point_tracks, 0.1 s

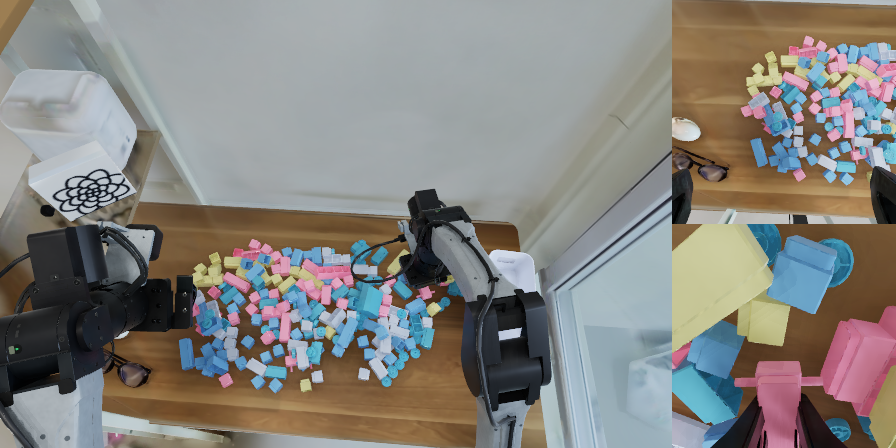R 185 124 941, 3 51 86, 96 -25 12, 18. L -257 98 626, 2 -3 100, 100 1 -2, 98. Camera 924, -2 -47 -88
0: (431.0, 257.0, 0.838)
1: (413.7, 284.0, 0.939)
2: (430.2, 279.3, 0.943)
10: (112.1, 311.2, 0.506)
11: (197.4, 292.9, 0.625)
12: (115.5, 291.6, 0.627)

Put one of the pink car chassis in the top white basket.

0: (434.3, 247.2, 0.805)
1: (418.3, 272.9, 0.909)
2: (429.7, 269.6, 0.912)
10: (112.0, 311.1, 0.506)
11: (197.4, 292.9, 0.625)
12: (115.4, 291.5, 0.627)
